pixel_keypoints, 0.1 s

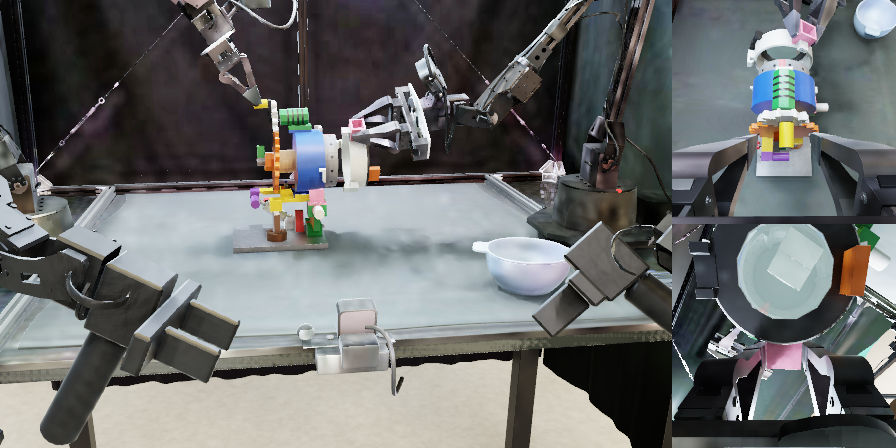R 43 -157 1074, -99 11 -8, 13 73 -67, 28. L -133 -208 1065, 58 75 32, 14 30 -94, 44. Camera 369, 0 -95 -30

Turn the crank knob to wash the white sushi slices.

R593348500522353491523364508 L376226501422322499421315503
